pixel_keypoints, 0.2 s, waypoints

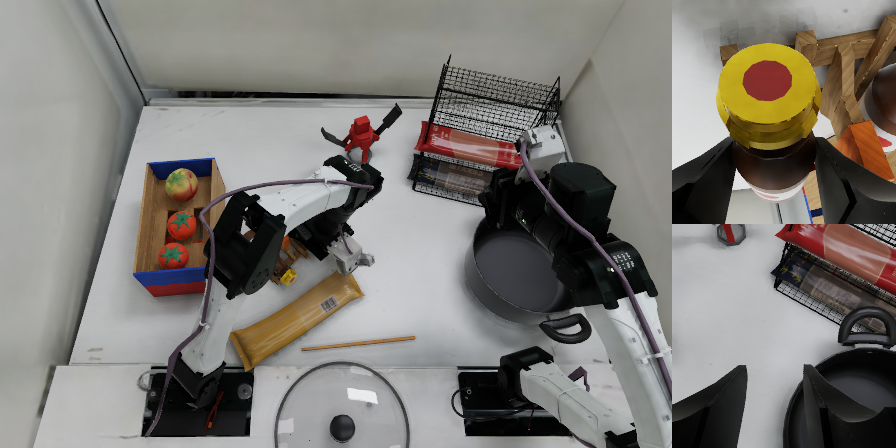R 267 -53 773, -25 -56 79, 96 -24 14, 36. L -74 12 1022, -35 44 83, -67 50 -55, 50. Camera 951, 1 -49 -87

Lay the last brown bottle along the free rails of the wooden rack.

R699514500641460500673448501 L482471496460515505469505483
